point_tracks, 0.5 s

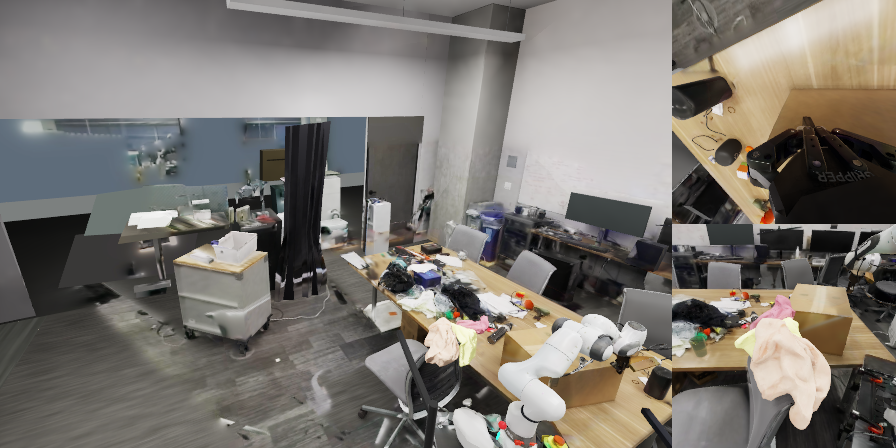R 1507 784 1714, 18 86 49, -97 24 -6, 0. Camera 1526, 0 -94 -33
0: (625.3, 356.7, 1.655)
1: (621.2, 371.0, 1.714)
2: (617.7, 372.0, 1.713)

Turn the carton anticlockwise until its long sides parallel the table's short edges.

0: (612.6, 346.9, 1.731)
1: (609.8, 358.9, 1.797)
2: (606.7, 360.5, 1.795)
